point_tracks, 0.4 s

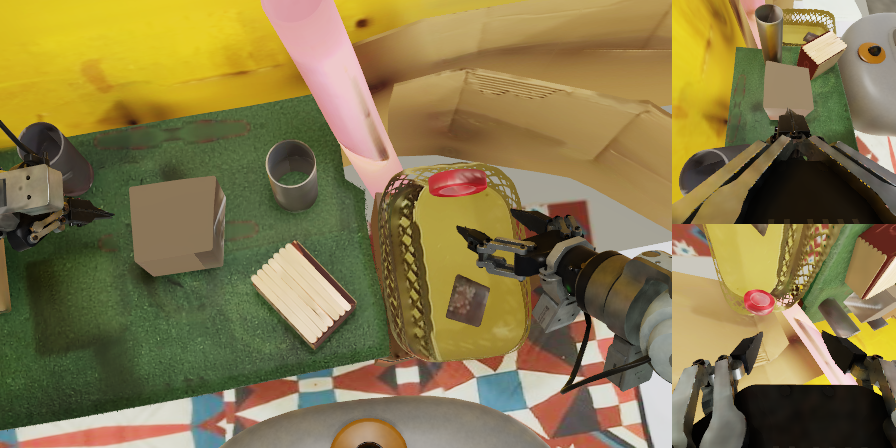R 179 -3 1013, -50 -35 79, -86 25 -44, 77. L -262 -10 985, 64 9 77, 12 97 -21, 0. Camera 1111, 0 -21 -98
0: (560.6, 261.2, 0.919)
1: (519.9, 211.7, 1.035)
2: (455.1, 232.1, 0.992)
10: (9.6, 203.7, 0.894)
11: (107.3, 223.8, 0.983)
12: (106.3, 206.9, 0.988)

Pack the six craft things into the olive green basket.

0: (562.6, 272.4, 0.913)
1: (521.0, 259.0, 1.040)
2: (460.7, 257.0, 0.998)
10: (9.5, 203.7, 0.894)
11: (107.3, 223.9, 0.983)
12: (106.3, 206.9, 0.988)
